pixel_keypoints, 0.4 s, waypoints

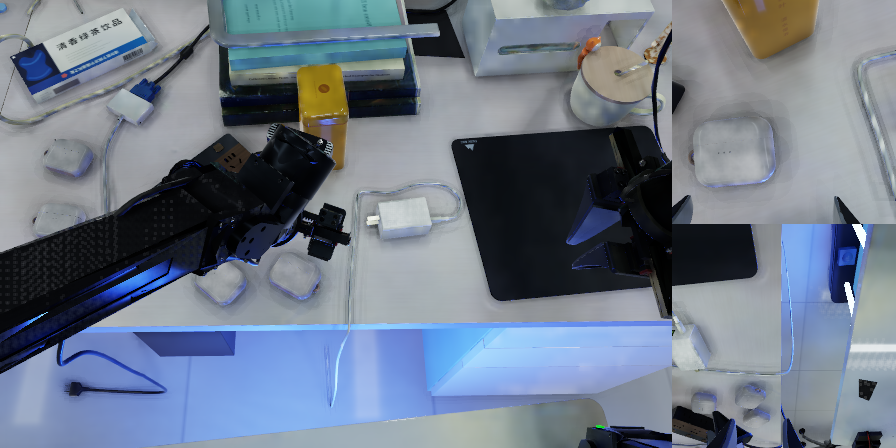R 230 25 534, -35 42 84, 2 90 -44, 23. L -59 -11 693, 10 -5 99, 94 32 -8, 71. Camera 688, 3 -44 -90

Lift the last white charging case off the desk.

R849451499737512498745567501 L441491460488562455417511466
